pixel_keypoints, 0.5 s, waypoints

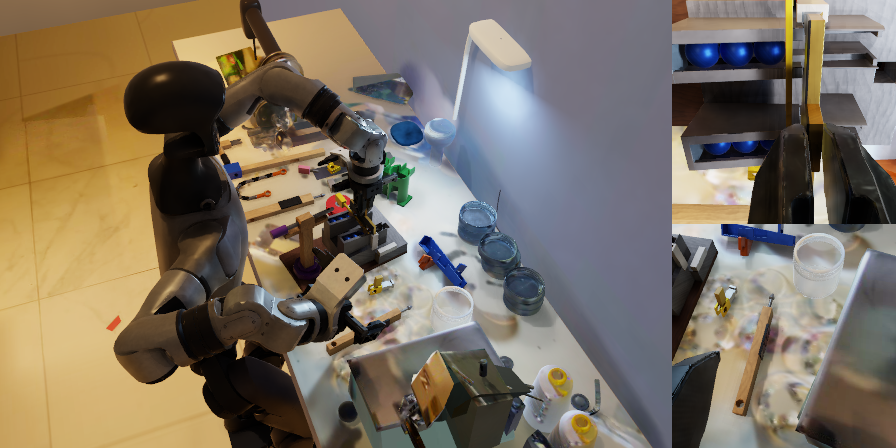R 34 122 956, 57 -2 82, 69 56 -46, 81. L 52 -27 1251, 0 68 74, 86 -38 34, 6. Camera 1028, 0 -67 -75

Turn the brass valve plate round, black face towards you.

R474642500499594500548658500 L530414503532479503522486505
